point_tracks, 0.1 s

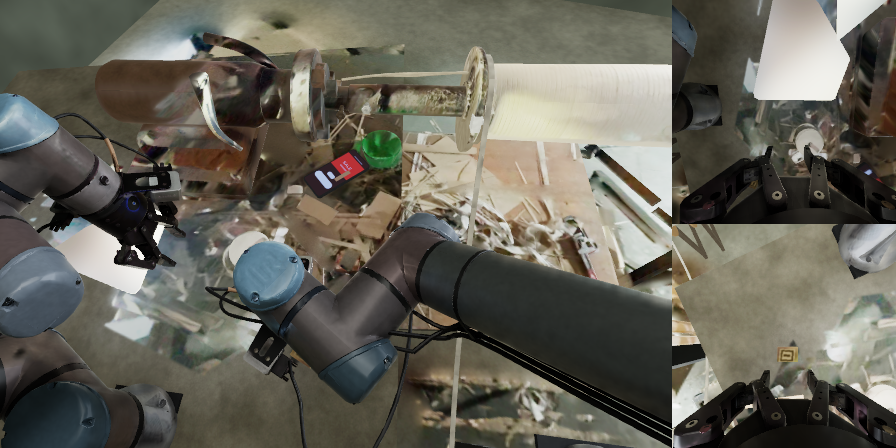R -53 201 665, 7 48 87, -85 -43 31, 62. L -291 42 652, 24 49 84, 14 -87 47, 51. Camera 759, -7 -48 -87
0: (295.7, 317.9, 0.560)
1: (325.7, 346.9, 0.652)
2: (288.5, 323.0, 0.677)
10: (124.6, 212.6, 0.552)
11: (180.2, 229.9, 0.669)
12: (166.1, 265.9, 0.635)

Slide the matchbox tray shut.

0: (295.7, 318.7, 0.561)
1: (325.7, 347.5, 0.653)
2: (288.8, 323.9, 0.679)
10: (124.7, 212.6, 0.552)
11: (180.2, 230.0, 0.669)
12: (166.1, 265.9, 0.635)
